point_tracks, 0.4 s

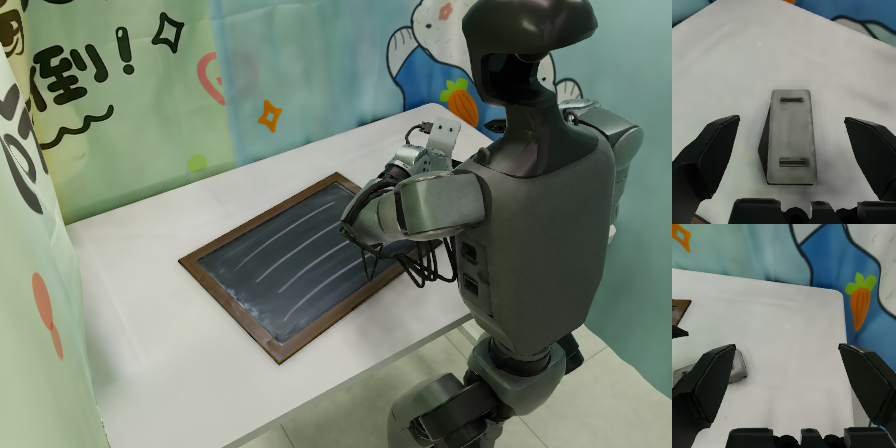R 335 -215 1104, -63 -15 77, 73 -45 51, 81. L 214 -115 1101, 32 -9 94, 91 29 -29, 81. Camera 738, 0 -74 -68
0: (557.3, 117.7, 1.012)
1: (487.0, 126.9, 1.078)
2: (515.7, 109.4, 1.130)
10: (432.8, 166.6, 0.988)
11: (466.7, 173.6, 1.087)
12: (418.0, 160.7, 1.116)

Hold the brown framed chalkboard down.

0: (557.2, 117.8, 1.012)
1: (486.8, 127.1, 1.078)
2: (515.7, 109.3, 1.130)
10: (432.8, 164.3, 0.976)
11: (468.1, 171.7, 1.073)
12: (418.6, 159.5, 1.104)
